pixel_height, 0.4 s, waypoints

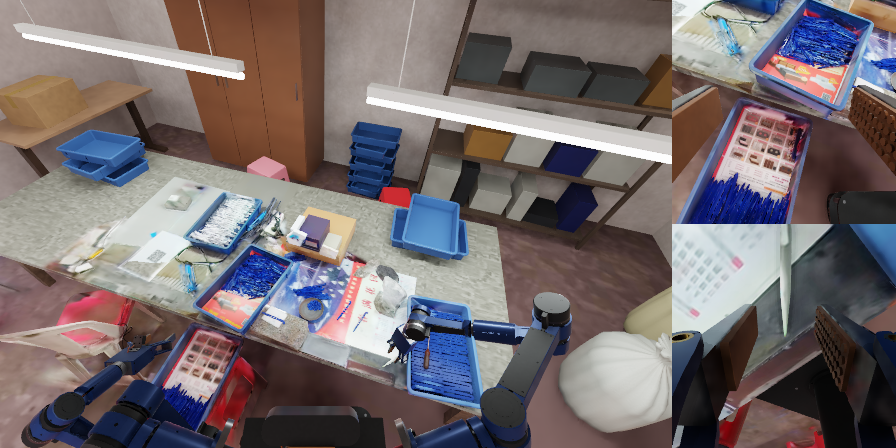R 281 1228 462, -12 99 -7, 51 0 -86, 37. L -544 962 414, 6 64 77, 99 -11 1, 75. Camera 1298, 2 71 71, 100 -3 0

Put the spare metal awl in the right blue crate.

R392360024500501500493 L162337336500500500500
